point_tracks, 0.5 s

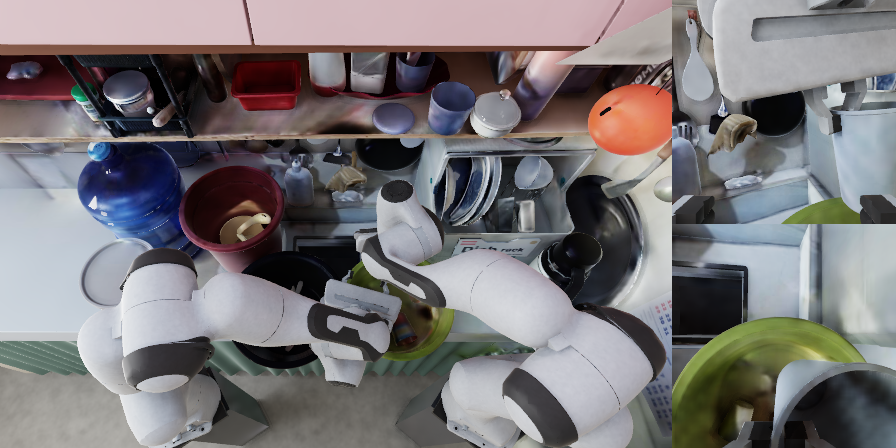R 159 75 1074, 11 52 85, 99 -6 -9, 6. L 84 149 1063, 25 -76 61, 96 26 -8, 78. Camera 1233, 0 -51 -86
0: (395.2, 229.3, 0.972)
1: (389.5, 251.8, 1.075)
2: (399.0, 251.2, 1.073)
10: (357.4, 319.5, 0.990)
11: (384.6, 284.2, 1.059)
12: (349.5, 274.6, 1.067)

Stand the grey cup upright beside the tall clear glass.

0: (431.2, 237.0, 0.959)
1: (421.7, 258.5, 1.062)
2: (429.7, 258.2, 1.061)
10: (328.7, 313.1, 0.932)
11: (358.1, 282.2, 1.019)
12: (321.5, 273.4, 1.030)
